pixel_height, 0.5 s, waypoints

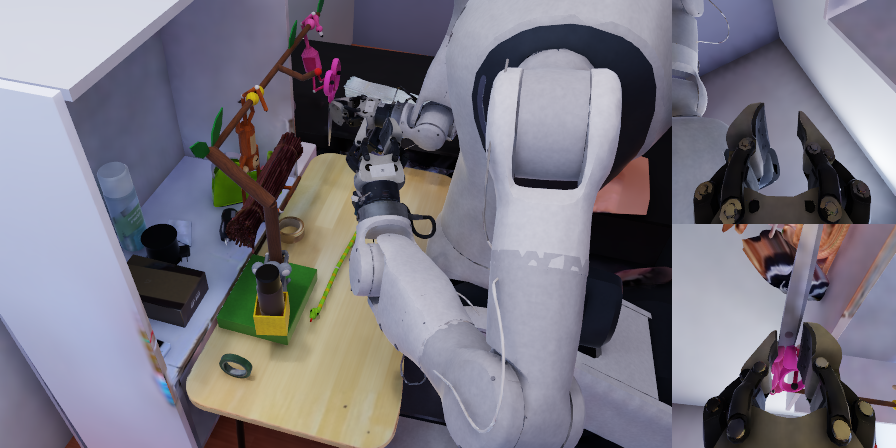R -9 792 1246, -93 2 36, -35 16 -92, 20. L 59 551 813, -5 -43 90, -99 -12 -12, 28. Camera 957, 0 69 73, 100 0 0

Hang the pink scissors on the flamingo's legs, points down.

R328112146500500500480 L374124406500500500501
